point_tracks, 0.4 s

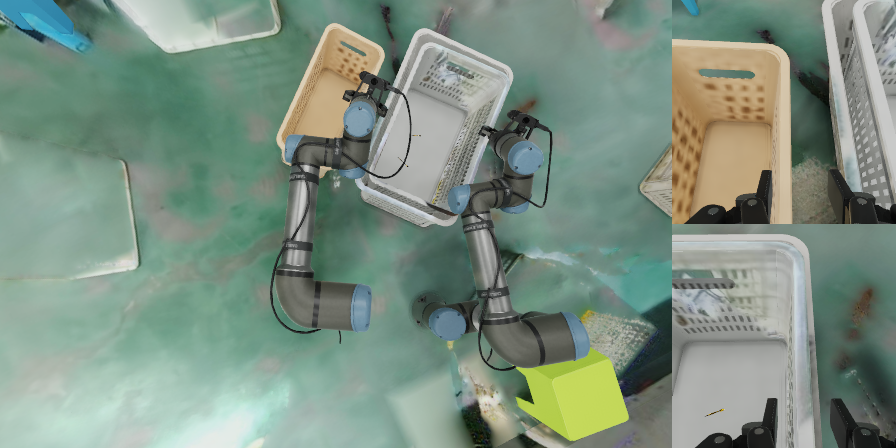R 520 -302 1118, 16 -46 87, 92 39 4, 42. L 101 -398 1077, 17 -50 85, 92 39 5, 45. Camera 1434, 6 -2 -100
0: (503.7, 141.8, 1.013)
1: (485.3, 128.8, 1.116)
2: (502.2, 136.3, 1.119)
10: (364.1, 106.4, 0.975)
11: (376.9, 102.9, 1.079)
12: (358.4, 94.6, 1.076)

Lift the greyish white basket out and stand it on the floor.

0: (503.9, 141.9, 1.012)
1: (485.5, 128.7, 1.115)
2: (502.5, 136.3, 1.118)
10: (396.9, 121.3, 0.990)
11: (406.6, 116.4, 1.093)
12: (388.1, 108.2, 1.090)
